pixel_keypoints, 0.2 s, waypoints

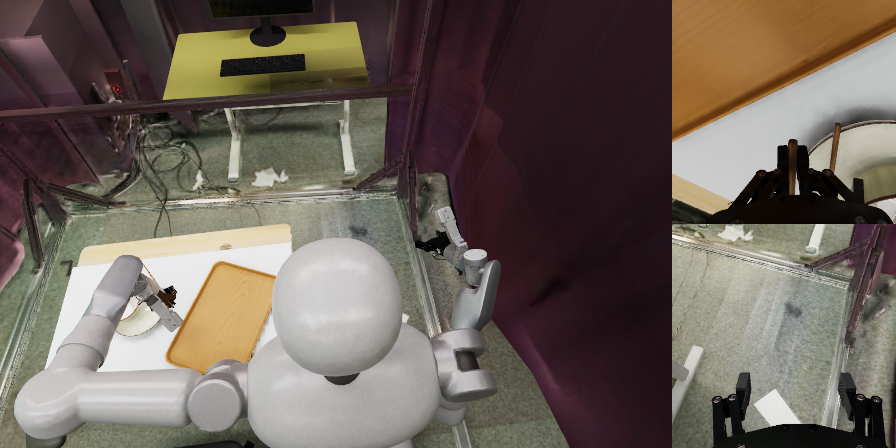R 300 44 1272, -29 -29 91, 93 -32 19, 69. L -520 248 1231, 5 43 90, -73 63 -26, 6. Camera 1260, -2 -54 -84

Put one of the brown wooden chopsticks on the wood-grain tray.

L330614499345631500350626497
